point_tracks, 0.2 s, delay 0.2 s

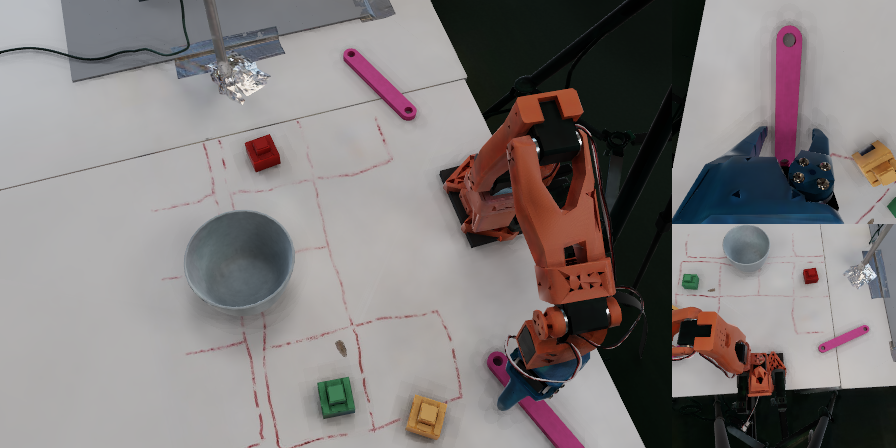R 187 160 642, 0 55 84, -79 52 -33, 38. Camera 659, 0 -46 -89
0: (560.7, 338.3, 0.541)
1: (546.2, 369.3, 0.651)
2: (505.1, 405.1, 0.632)

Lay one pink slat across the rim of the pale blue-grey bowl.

0: (559.8, 338.0, 0.543)
1: (543.5, 370.4, 0.652)
2: (506.5, 402.6, 0.635)
